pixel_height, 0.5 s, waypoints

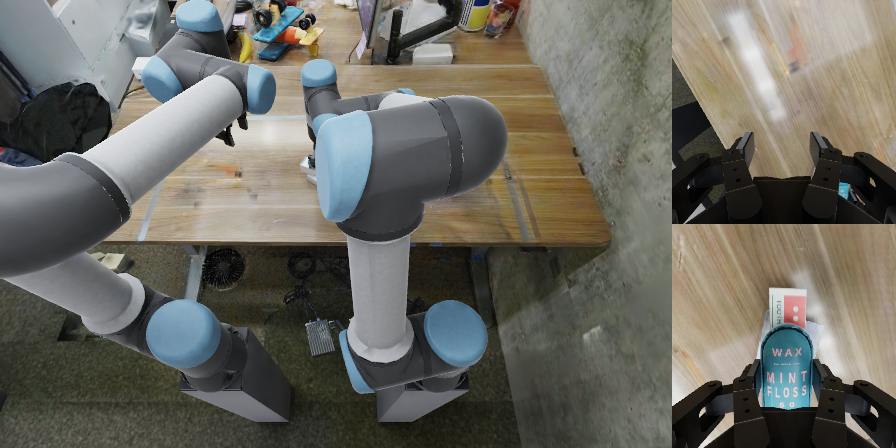R -47 828 702, 0 100 0, -41 0 -91, 43. L -257 686 678, 0 100 0, 42 1 91, 52. Camera 918, -2 86 52, 100 2 0

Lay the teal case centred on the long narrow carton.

R325162089500500500519 L236132232500501499501
